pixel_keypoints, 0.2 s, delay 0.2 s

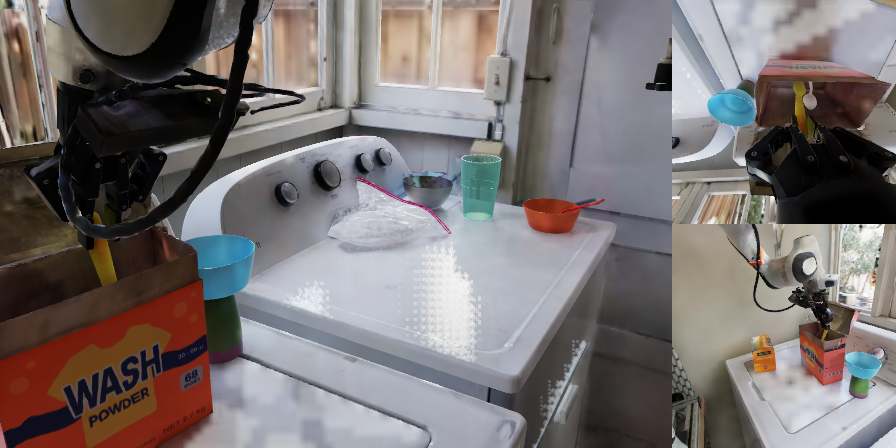R -243 8 608, -22 83 51, -66 26 -71, 21. Camera 462, 0 -94 -34

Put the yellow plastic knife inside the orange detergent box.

R271444541277583524259593550
